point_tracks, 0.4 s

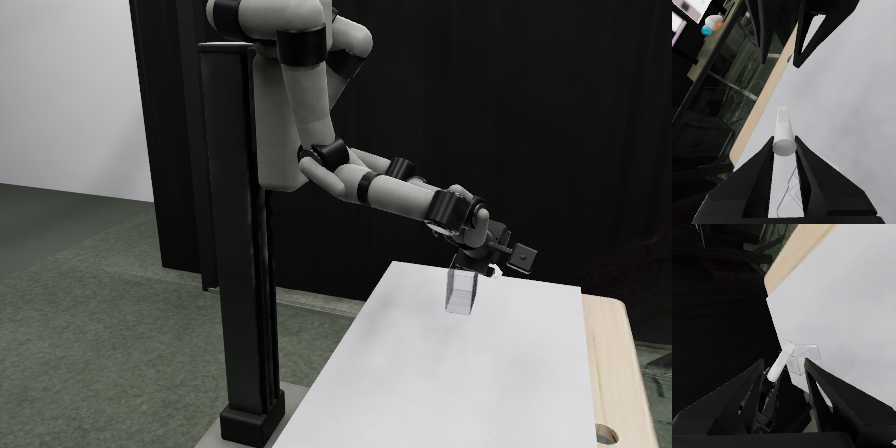R 317 69 1102, 55 35 75, -43 90 -10, 49. L 305 51 1212, 50 77 -40, -84 55 0, 24. Base. Camera 644, 0 -94 -34
0: (473.1, 238.6, 1.011)
1: (502.1, 243.0, 1.105)
2: (488.1, 274.5, 1.098)
10: (443.3, 206.2, 1.260)
11: (466.5, 253.0, 1.212)
12: (483.5, 241.9, 1.212)
base: (0.000, 0.000, 0.000)

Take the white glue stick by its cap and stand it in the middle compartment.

0: (459.1, 249.7, 1.018)
1: (492.6, 241.8, 1.107)
2: (481.3, 274.9, 1.109)
10: (451.1, 194.1, 1.259)
11: (464.2, 245.9, 1.236)
12: (481.9, 238.5, 1.230)
